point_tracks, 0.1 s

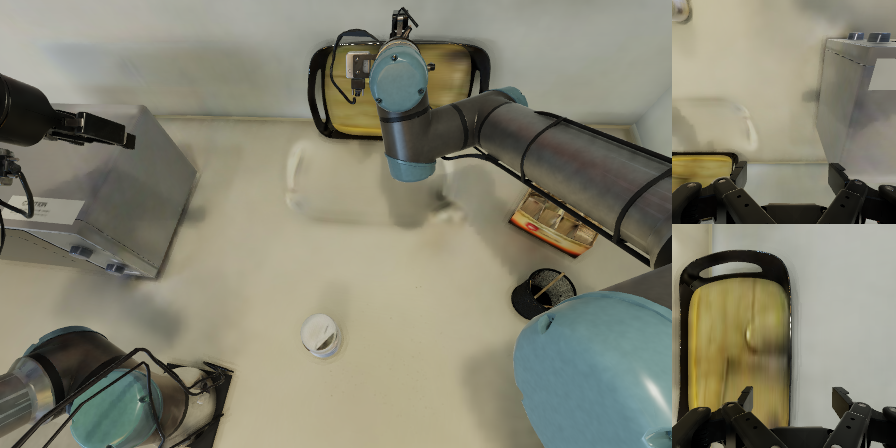R 129 -357 684, 16 -56 82, -3 -83 -56, 85. L -359 -131 519, 17 1 98, -98 -11 17, 87. Camera 781, -10 -46 -88
0: (397.9, 60.8, 0.586)
1: (396.3, 79.2, 0.713)
2: (400.0, 22.5, 0.655)
10: (24.1, 115.5, 0.401)
11: (79.6, 138.8, 0.528)
12: (138.0, 143.0, 0.510)

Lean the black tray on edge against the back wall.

0: (397.9, 60.5, 0.573)
1: (396.1, 79.9, 0.701)
2: (400.1, 20.6, 0.641)
10: (24.1, 115.5, 0.401)
11: (79.4, 138.8, 0.528)
12: (138.2, 143.0, 0.510)
